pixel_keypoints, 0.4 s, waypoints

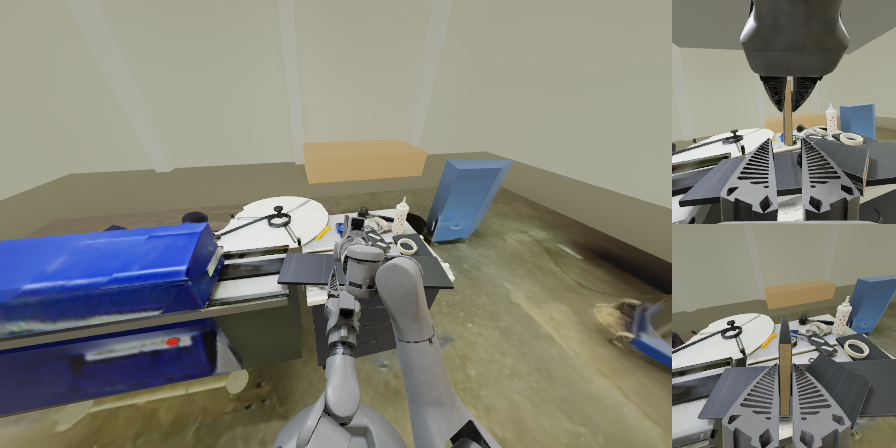R 40 70 690, -3 -3 100, 99 10 3, 20. L 25 166 667, 4 -56 82, 99 11 2, 50. Base. Camera 682, 1 -82 -57

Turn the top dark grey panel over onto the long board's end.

R513538498507530499513530498 L510615506518569503501567503 B500500500
